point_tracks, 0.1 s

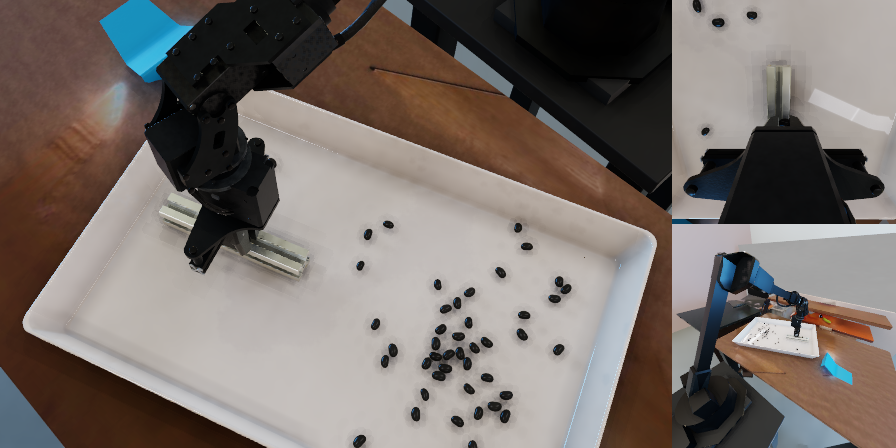R -75 6 559, 2 48 88, -41 81 -43, 9. Camera 533, 0 -47 -89
0: (209.7, 140.7, 0.454)
1: (245.7, 216.9, 0.565)
2: (227.8, 248.0, 0.553)

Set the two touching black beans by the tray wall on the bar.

0: (210.2, 138.9, 0.451)
1: (243.4, 217.1, 0.562)
2: (227.7, 244.6, 0.551)
